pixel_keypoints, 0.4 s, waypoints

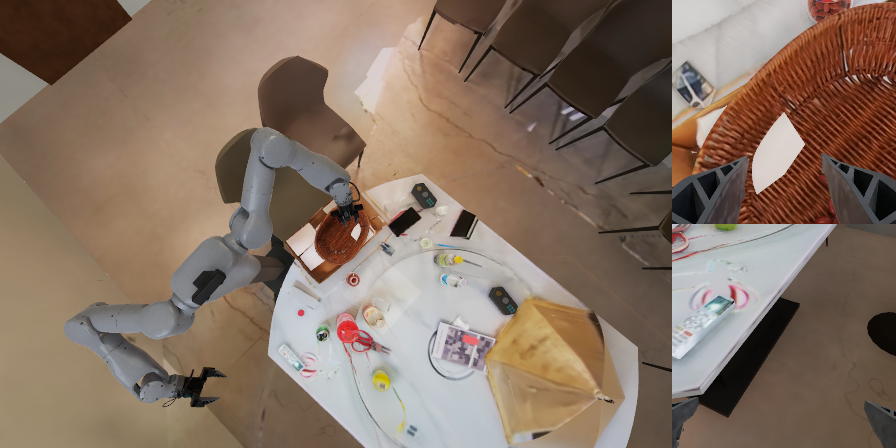R -475 672 1155, 78 34 52, -30 94 -17, 82. L 67 -5 1270, 25 62 74, -96 25 11, 38. Camera 1427, 0 -15 -99

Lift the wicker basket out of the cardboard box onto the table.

L487471512494493518502493507
